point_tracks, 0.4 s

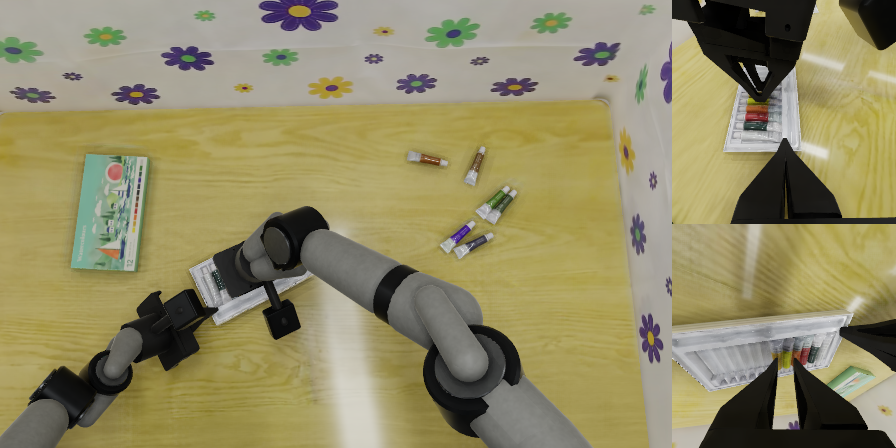R -135 68 1061, -26 17 95, -87 39 -31, 19. L -188 132 1054, 68 -23 70, 47 86 -18, 0. Camera 1081, 0 -22 -97
0: (259.0, 259.5, 0.947)
1: (258.2, 263.6, 1.067)
2: (234.6, 274.1, 1.055)
10: (140.5, 339.8, 0.970)
11: (213.4, 318.5, 1.052)
12: (207.5, 306.7, 1.056)

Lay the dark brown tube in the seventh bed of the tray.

0: (290.8, 245.4, 0.917)
1: (294.6, 244.9, 1.040)
2: (260.9, 255.6, 1.027)
10: (140.1, 340.8, 0.972)
11: (212.6, 320.7, 1.055)
12: (206.8, 309.0, 1.059)
